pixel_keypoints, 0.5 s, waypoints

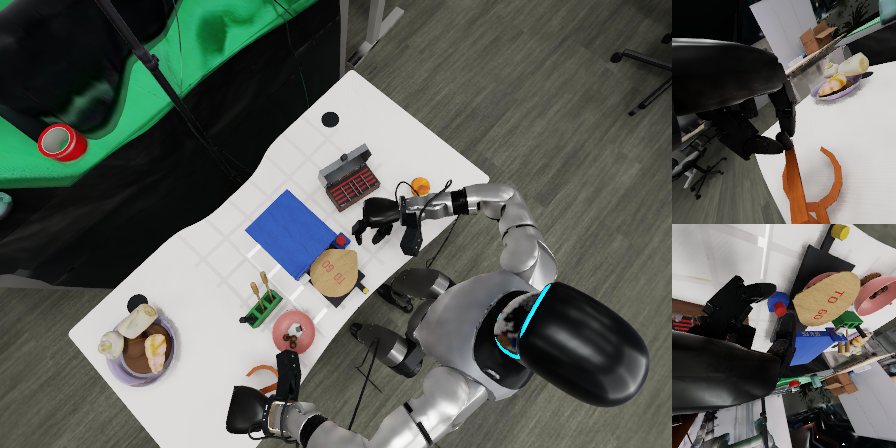R 82 45 846, -25 70 67, -95 -4 -31, 31, tips -9 66 128, 0 108 126, -44 51 62. L -191 410 755, -7 39 92, 91 40 -9, 15, tips -14 -77 124, -12 -100 123, -52 -48 59. Camera 950, 0 -24 -97

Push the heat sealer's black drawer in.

R557520471541533509528553492t500501500i500499500 L411767500423760501416754499t500500500i500500500
